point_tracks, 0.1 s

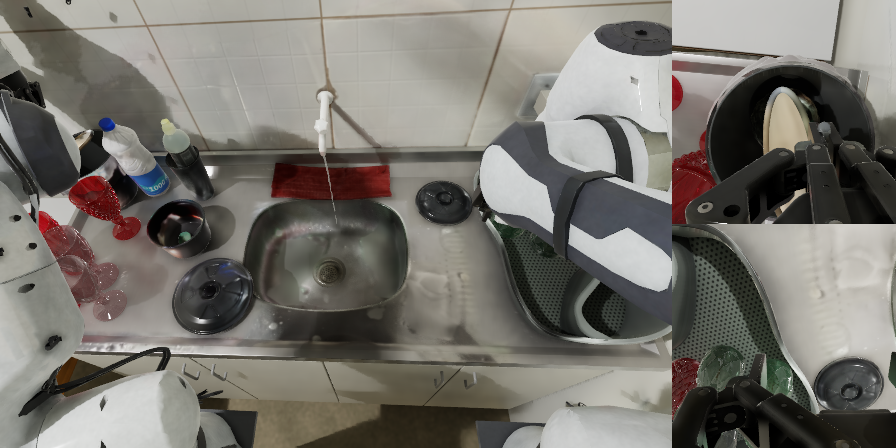R 298 -2 617, 9 47 88, -95 -21 22, 88. L -684 -227 856, -2 54 84, -7 -84 54, 6. Camera 914, -7 -55 -83
0: (540.3, 182.2, 0.512)
1: (546.5, 229.7, 0.605)
2: (479.1, 216.4, 0.628)
10: (6.2, 82.8, 0.755)
11: (46.1, 123.4, 0.863)
12: (42.0, 131.2, 0.849)

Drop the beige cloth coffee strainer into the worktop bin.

0: (540.4, 182.2, 0.511)
1: (546.6, 229.8, 0.605)
2: (479.1, 216.4, 0.628)
10: (17.8, 94.3, 0.779)
11: (54.4, 133.2, 0.885)
12: (51.5, 139.1, 0.875)
